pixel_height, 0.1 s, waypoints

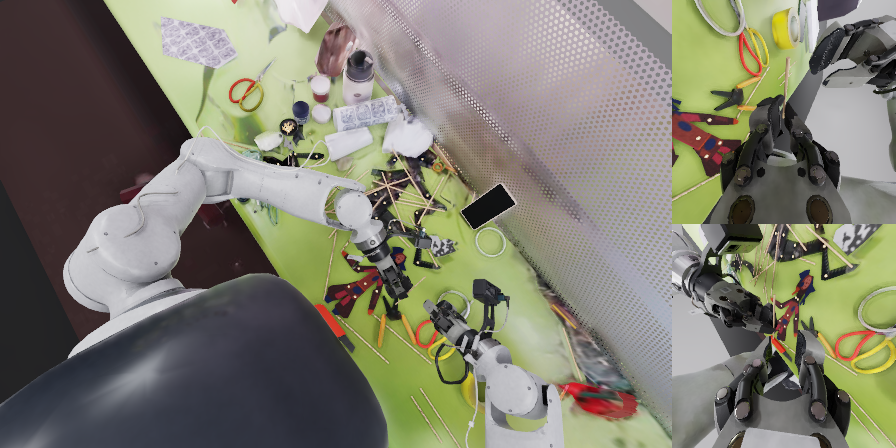R 217 827 25, -39 69 61, 73 64 -24, 32. L 157 862 55, 50 46 -74, 9 -87 -48, 0. Camera 1028, 0 97 25, 100 0 0

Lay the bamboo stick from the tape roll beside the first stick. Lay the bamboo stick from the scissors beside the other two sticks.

R431302202501502502501 L404297165498499500500
